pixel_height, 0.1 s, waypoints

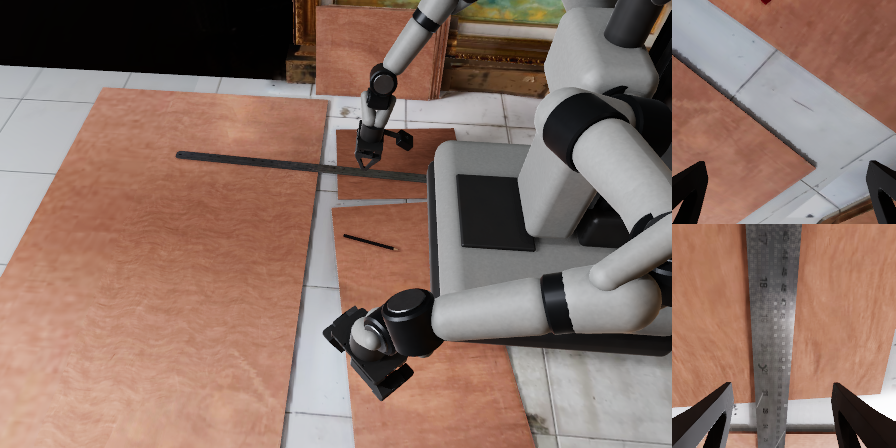R 80 1042 1018, -12 99 1, -9 0 -100, 55. L 46 816 340, -5 100 0, 64 3 -77, 89. Camera 1110, 0 79 61, 100 0 0

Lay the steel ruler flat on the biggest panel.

R364160062500501499501 L364368294500500500499
